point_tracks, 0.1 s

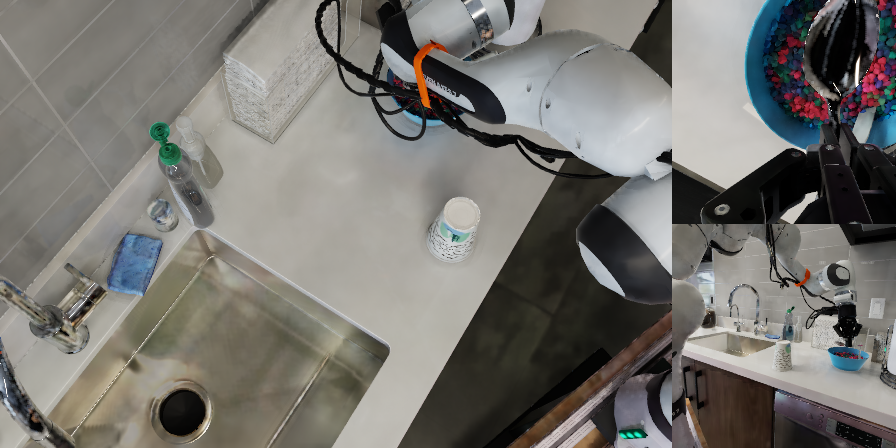R 211 -270 1145, 26 31 91, -20 -91 37, 9. Camera 1062, 0 -39 -92
0: (448.4, 32.1, 1.035)
1: (457.5, 78.5, 1.139)
2: (453.1, 65.1, 1.150)

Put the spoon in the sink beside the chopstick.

0: (451.0, 18.7, 0.994)
1: (458.9, 67.6, 1.098)
2: (456.1, 57.9, 1.106)
